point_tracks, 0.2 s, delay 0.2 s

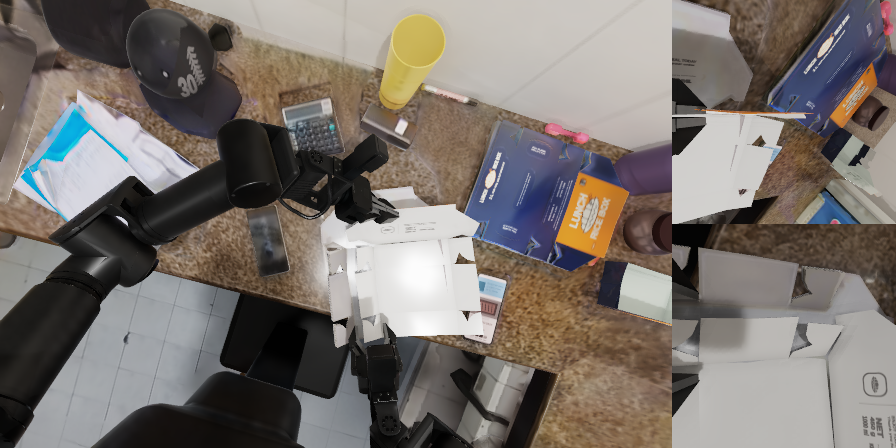R 77 238 645, -3 -49 87, 100 -9 -2, 56. L 111 -19 602, 81 30 51, 2 84 -54, 2. Camera 724, 0 -1 -100
0: (379.3, 384.5, 0.541)
1: (353.8, 333.2, 0.646)
2: (388.1, 330.4, 0.644)
10: (343.5, 194.3, 0.542)
11: (390.4, 219.4, 0.596)
12: (389.1, 210.4, 0.608)

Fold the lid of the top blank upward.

0: (378.0, 385.8, 0.541)
1: (352.5, 334.7, 0.646)
2: (386.5, 331.7, 0.645)
10: (344.7, 195.2, 0.542)
11: (391.3, 219.8, 0.597)
12: (390.2, 211.8, 0.608)
